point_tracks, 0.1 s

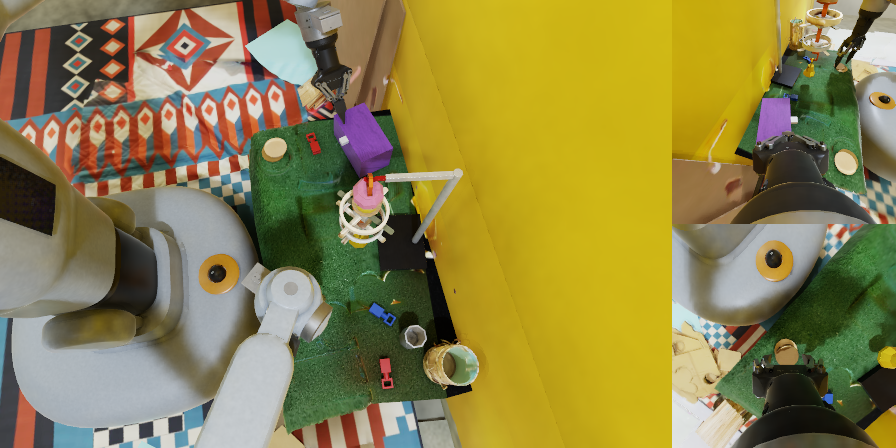R -65 206 810, 0 34 94, 58 -77 28, 72. L 17 -245 899, 26 76 59, -89 42 -15, 0. Camera 848, 0 -35 -94
0: (300.5, 313.9, 0.697)
1: (292.6, 339.0, 0.797)
2: (318.4, 302.9, 0.822)
10: (329.6, 69.5, 0.828)
11: (339.4, 122.0, 0.897)
12: (346.9, 118.8, 0.900)

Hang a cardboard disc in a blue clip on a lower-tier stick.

0: (300.8, 314.0, 0.701)
1: (292.8, 339.1, 0.801)
2: (318.6, 303.1, 0.827)
10: (329.5, 69.5, 0.828)
11: (339.3, 122.0, 0.897)
12: (346.9, 118.8, 0.900)
